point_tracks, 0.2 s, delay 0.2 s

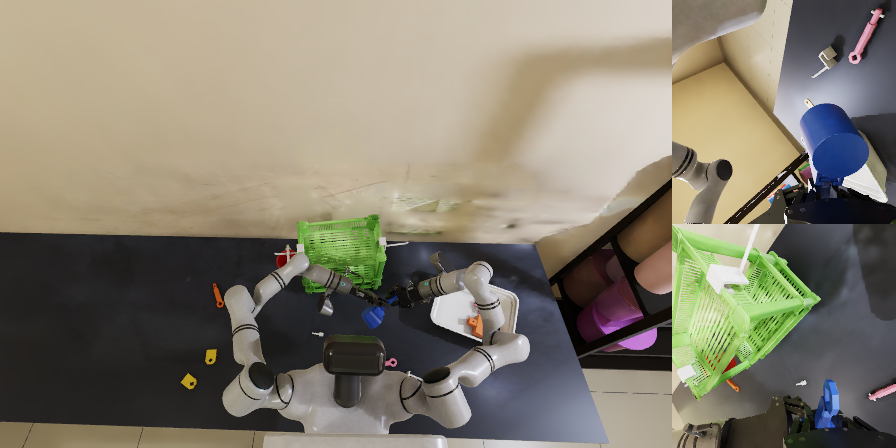R 188 252 1170, -61 36 71, 63 76 16, 27. L 164 266 1174, 90 42 14, -11 -11 99, 16. Camera 1422, -1 -54 -84
0: (420.6, 291.7, 1.085)
1: (388.2, 294.6, 1.166)
2: (396.8, 304.9, 1.174)
10: (353.2, 289.7, 1.157)
11: (383.9, 302.1, 1.192)
12: (386.5, 305.7, 1.156)

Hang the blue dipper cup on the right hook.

0: (419.4, 292.5, 1.088)
1: (389.5, 298.3, 1.171)
2: (393.1, 302.7, 1.174)
10: (353.2, 289.7, 1.157)
11: (384.5, 302.9, 1.184)
12: (385.9, 304.9, 1.164)
